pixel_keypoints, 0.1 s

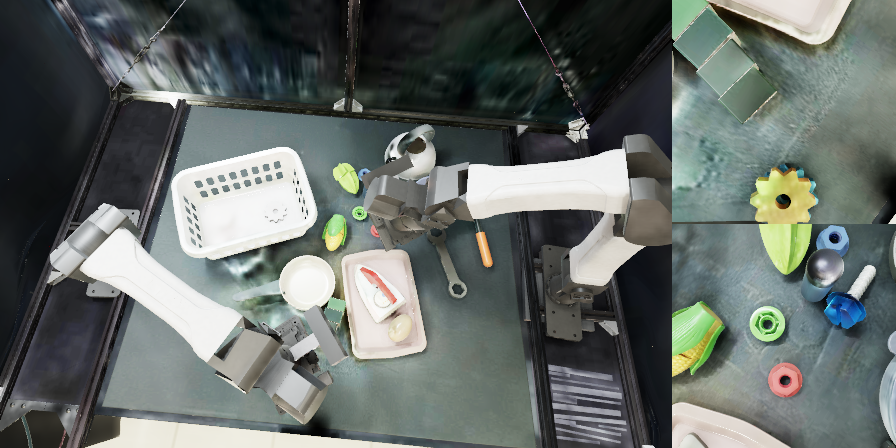R 123 28 819, -22 4 97, 87 -43 22, 50. L -97 275 721, 25 30 92, 50 78 -38, 74. Camera 832, 2 -41 -91

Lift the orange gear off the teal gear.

R583519500546530501572510499 L430724541466754538445685534
